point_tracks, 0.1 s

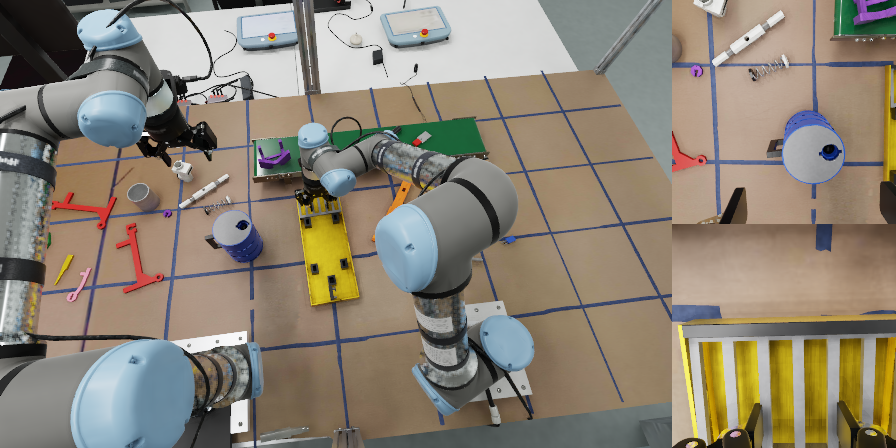R -55 -58 1120, 4 52 86, 99 -16 5, 51. L -331 -144 770, 0 42 91, 99 -14 7, 87. Camera 1019, -2 -42 -91
0: (316.3, 184.0, 1.017)
1: (308.9, 208.1, 1.118)
2: (330.0, 204.7, 1.122)
10: (166.5, 124.9, 0.660)
11: (214.3, 157.9, 0.773)
12: (166.5, 163.9, 0.766)

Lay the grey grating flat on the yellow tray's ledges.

0: (316.5, 185.4, 1.016)
1: (314.9, 206.8, 1.121)
2: (323.9, 205.4, 1.122)
